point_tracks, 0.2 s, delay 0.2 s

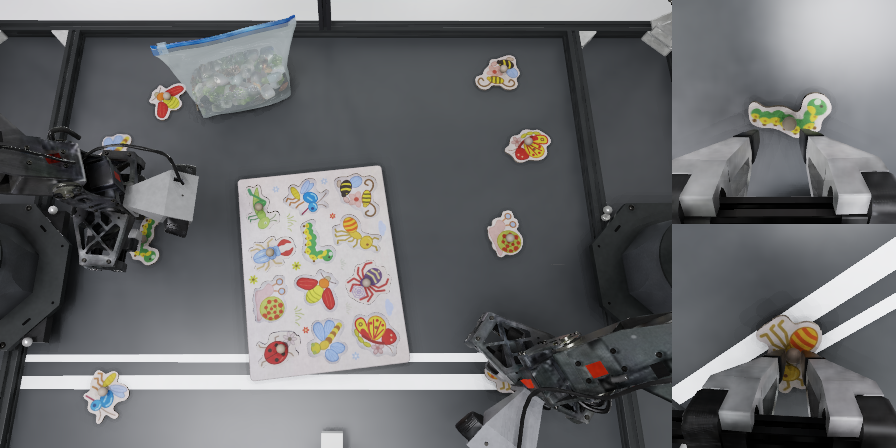R 229 190 649, 2 27 96, -80 -57 18, 11. L -283 7 701, -3 30 95, -5 95 -30, 31. Camera 704, -1 -29 -96
0: (544.4, 368.1, 0.534)
1: (519.1, 374.7, 0.646)
2: (498.8, 360.0, 0.652)
10: (102.4, 199.3, 0.586)
11: (134.5, 246.0, 0.693)
12: (140.6, 211.7, 0.708)

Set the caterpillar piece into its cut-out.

0: (499.9, 320.4, 0.509)
1: (475.7, 336.1, 0.621)
2: (465.6, 323.0, 0.626)
10: (102.6, 199.1, 0.586)
11: (134.7, 245.8, 0.693)
12: (140.8, 211.3, 0.708)
